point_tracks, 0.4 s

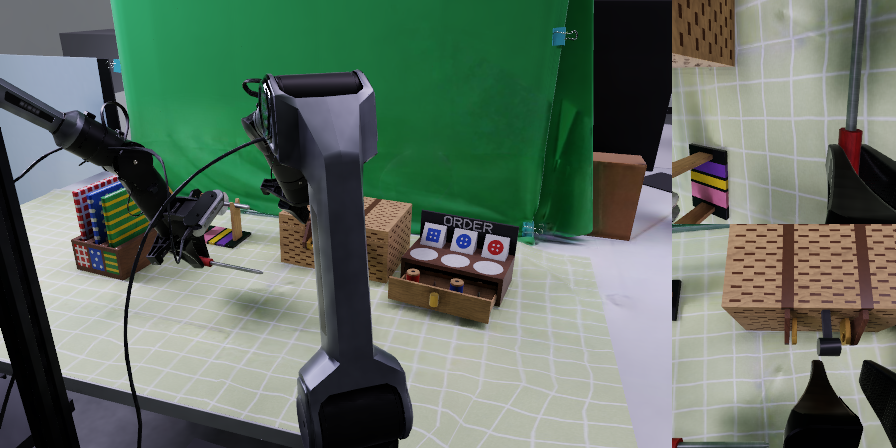R -36 -12 912, 23 57 79, 92 15 -37, 32. L -239 60 939, 35 72 59, -34 69 -64, 14. Camera 490, 0 -92 -39
0: (294.4, 171.5, 0.817)
1: (301.4, 214.8, 0.922)
2: (328.9, 219.2, 0.902)
10: (161.8, 207.1, 0.868)
11: (194.4, 265.2, 0.928)
12: (204.1, 251.2, 0.950)

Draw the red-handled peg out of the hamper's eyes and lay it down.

0: (294.4, 171.5, 0.817)
1: (301.3, 214.8, 0.922)
2: (329.1, 219.2, 0.902)
10: (142.2, 222.3, 0.821)
11: (170.3, 288.9, 0.868)
12: (177.3, 281.4, 0.883)
